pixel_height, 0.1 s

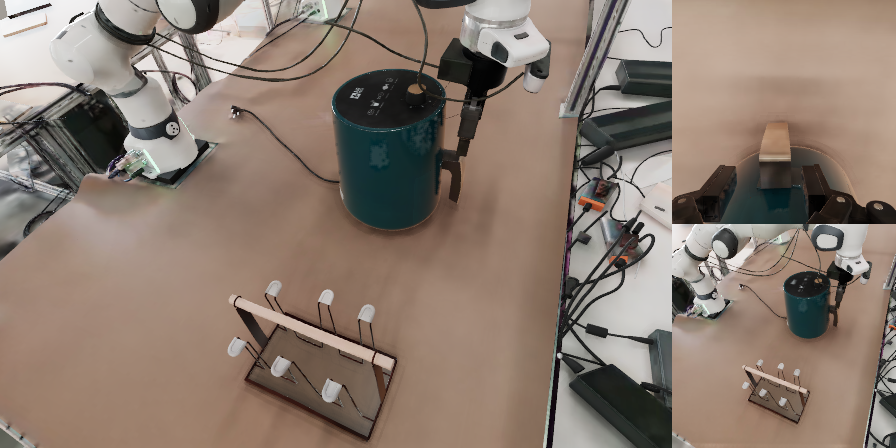R 196 465 591, -5 100 2, -36 0 -93, 54. Camera 646, -9 75 65, 99 12 0

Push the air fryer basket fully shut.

R468120225498500497499
